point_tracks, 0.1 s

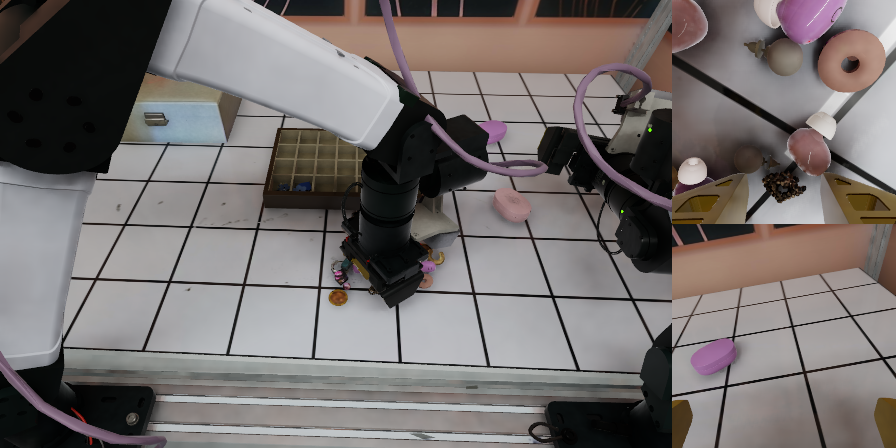R 360 -110 610, 14 -54 83, 98 19 -4, 93. L 55 74 552, 1 69 73, 54 60 -58, 31. Camera 468, -1 -69 -72
0: (627.4, 185.6, 0.511)
1: (551.8, 138.1, 0.613)
2: (632.4, 153.1, 0.608)
10: (386.0, 216.0, 0.465)
11: (391.8, 296.2, 0.538)
12: (367.5, 268.8, 0.567)

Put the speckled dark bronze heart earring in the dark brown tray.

0: (627.3, 185.7, 0.511)
1: (551.9, 138.1, 0.613)
2: (632.4, 153.1, 0.608)
10: (384.7, 220.7, 0.470)
11: (390.6, 298.7, 0.543)
12: (366.7, 271.6, 0.572)
